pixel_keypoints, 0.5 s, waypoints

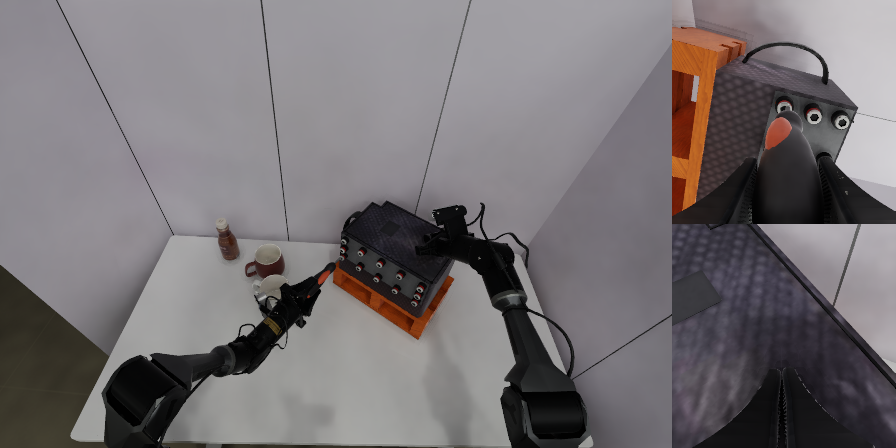R 231 36 842, -28 -11 95, 94 -22 25, 0. L -58 156 843, 63 -58 52, -19 -77 -61, 32. Camera 901, 3 -68 -74

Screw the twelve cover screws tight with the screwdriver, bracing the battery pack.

R621536508588527507595524507 L444645502477590514478597491
